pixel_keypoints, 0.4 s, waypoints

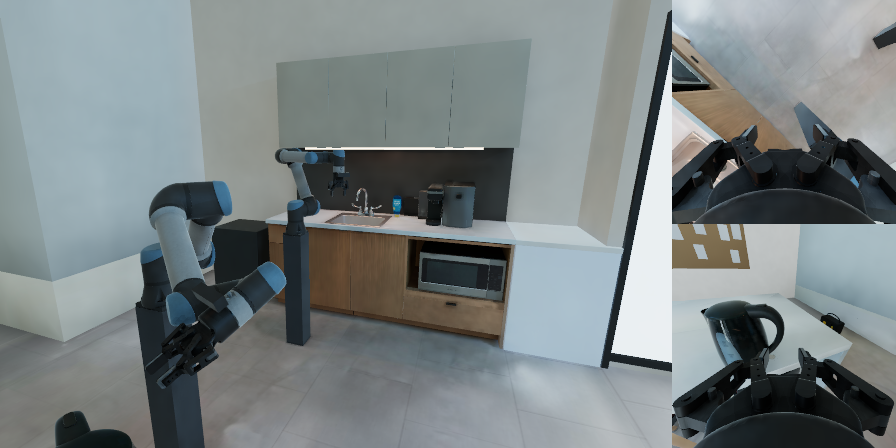R -330 278 640, -63 54 -57, -74 -17 65, 46. L 15 -197 2306, -2 97 23, -88 10 -46, 85. Camera 611, 0 -98 -22

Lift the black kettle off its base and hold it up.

R367677467314760457303731471 L502431500
